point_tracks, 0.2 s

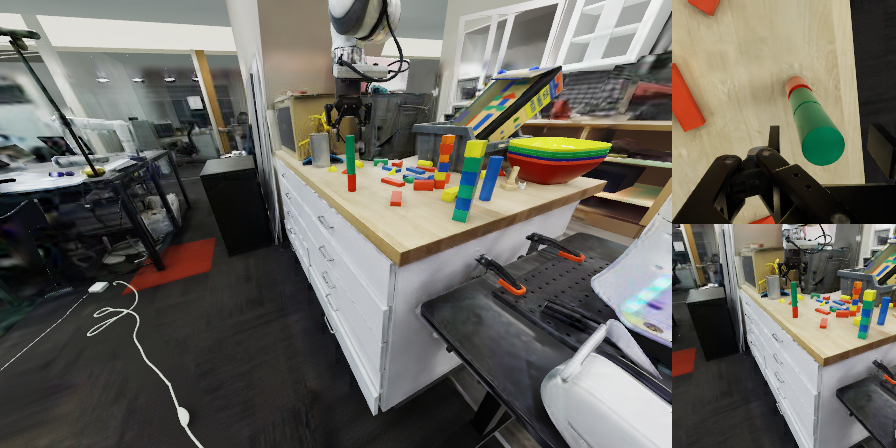R 40 -267 664, 4 90 44, -97 15 -20, 67. Camera 250, -6 -88 -47
0: (348.1, 94.6, 0.611)
1: (361.8, 138.2, 0.672)
2: (335.4, 140.0, 0.655)

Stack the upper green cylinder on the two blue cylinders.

0: (348.5, 97.2, 0.613)
1: (362.6, 139.9, 0.678)
2: (336.5, 142.5, 0.661)
